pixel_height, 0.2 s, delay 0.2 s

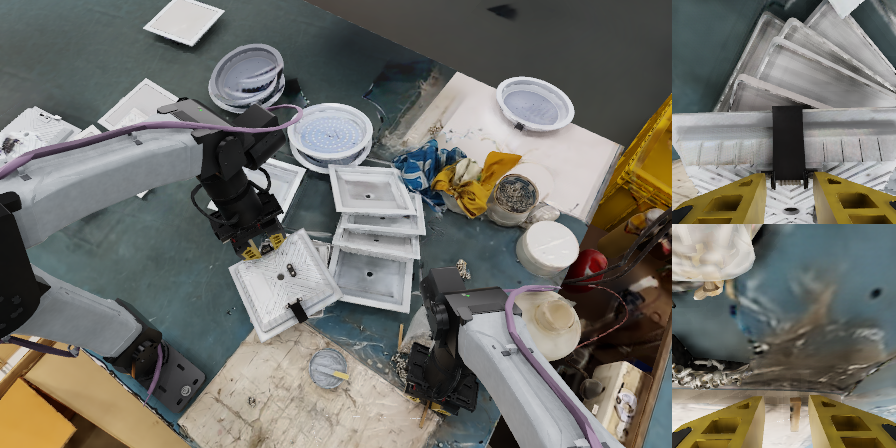R 142 677 36, -10 94 -32, 92 -3 -39, 22. L -116 595 258, 22 95 -23, 87 -9 48, 24. Camera 689, 0 89 45, 100 0 0

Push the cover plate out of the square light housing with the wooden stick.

R428400010498500500501 L265247094500500500476
